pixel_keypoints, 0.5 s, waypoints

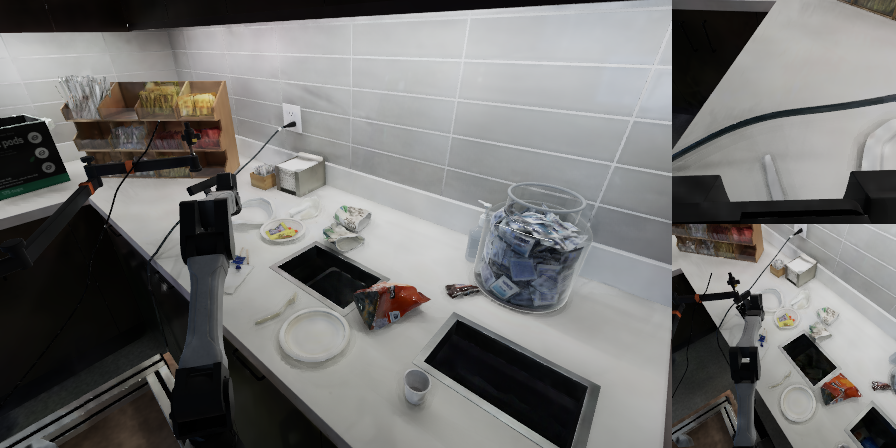R -414 25 1068, -74 20 64, 52 -43 74, 33. Camera 575, -2 -87 -49

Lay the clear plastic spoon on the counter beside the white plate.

R393516518368533519379524513
